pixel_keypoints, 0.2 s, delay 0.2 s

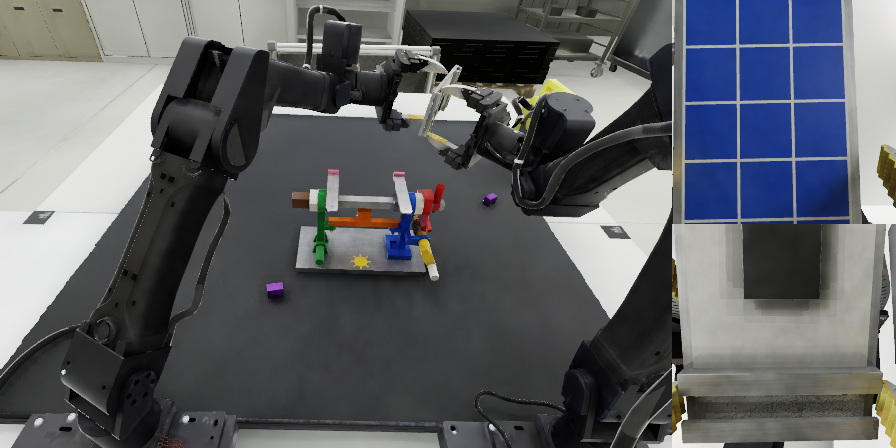R 178 -189 613, -73 -54 42, -12 70 70, 78. L 174 -237 654, 99 6 14, 14 -69 -71, 87. Camera 522, 4 -76 -65

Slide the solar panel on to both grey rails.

R667383500608313524597359478 L539303504612268502592354505
